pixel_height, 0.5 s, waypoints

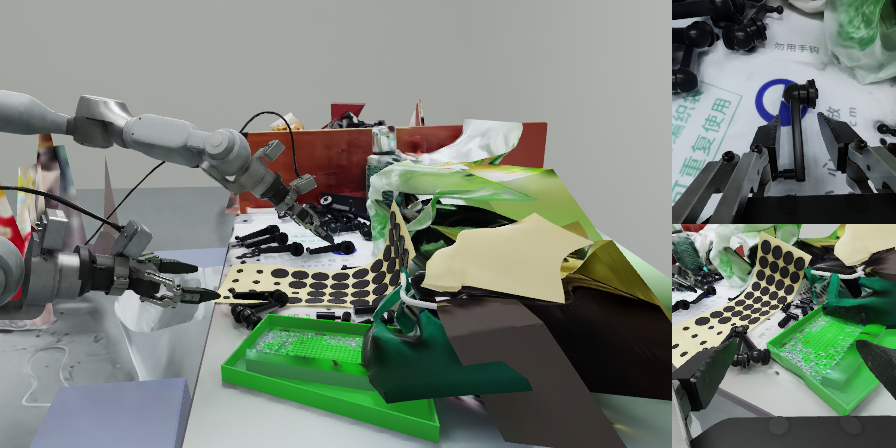R -189 375 825, 82 30 48, 50 2 -87, 100. L -17 471 1268, 68 72 13, 34 -16 -93, 33. Camera 505, 0 32 95, 100 0 0

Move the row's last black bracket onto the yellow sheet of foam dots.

L329246016500499501467
